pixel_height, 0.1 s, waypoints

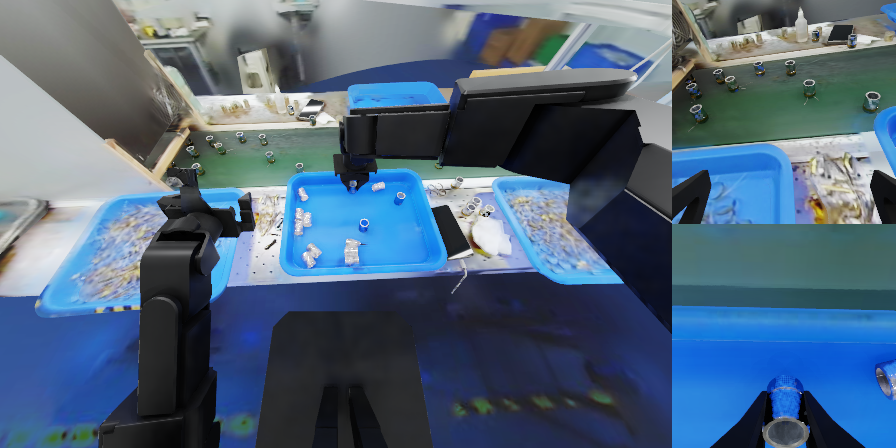R 45 408 357, 1 100 0, 100 -1 7, 22. L -239 313 249, -9 32 94, 99 13 5, 99. Base. Camera 442, 0 87 50, 100 0 0

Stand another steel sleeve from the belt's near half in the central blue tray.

R352190026500499500488 L223196130501500500500 B500500500
